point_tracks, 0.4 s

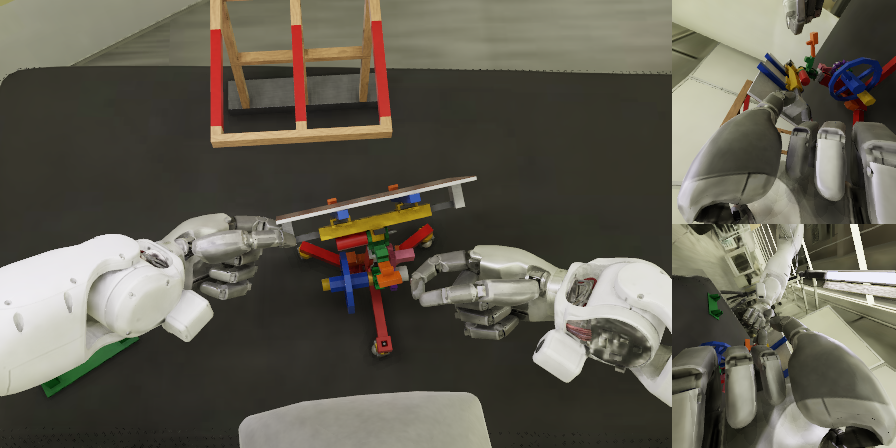R 96 79 757, -95 24 -20, 24 14 -96, 14, tips -46 -80 194, -43 -99 193, -28 -73 100, -8 -77 94, 10 -85 84. L -57 19 832, 100 3 9, -9 -5 99, 17, tips -46 80 192, -46 106 191, -28 77 99, -7 79 94, 11 85 83. Camera 1015, 0 -32 -95
0: (518.6, 267.5, 0.781)
1: (416.7, 291.3, 0.773)
2: (427.5, 298.4, 0.741)
3: (-0.046, -0.080, 0.194)
4: (-0.043, -0.099, 0.193)
5: (-0.028, -0.073, 0.100)
6: (-0.008, -0.077, 0.094)
7: (0.010, -0.085, 0.084)
10: (190.1, 237.3, 0.820)
11: (289.3, 238.7, 0.850)
12: (290.1, 240.9, 0.813)
13: (-0.046, 0.080, 0.192)
14: (-0.046, 0.106, 0.191)
15: (-0.028, 0.077, 0.099)
16: (-0.007, 0.079, 0.094)
17: (0.011, 0.085, 0.083)

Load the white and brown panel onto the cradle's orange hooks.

0: (507.9, 303.7, 0.822)
1: (416.5, 304.4, 0.785)
2: (428.9, 303.7, 0.761)
3: (-0.044, -0.083, 0.192)
4: (-0.042, -0.096, 0.192)
5: (-0.028, -0.073, 0.099)
10: (190.1, 237.1, 0.821)
11: (289.4, 239.0, 0.842)
12: (289.8, 240.2, 0.822)
13: (-0.047, 0.079, 0.192)
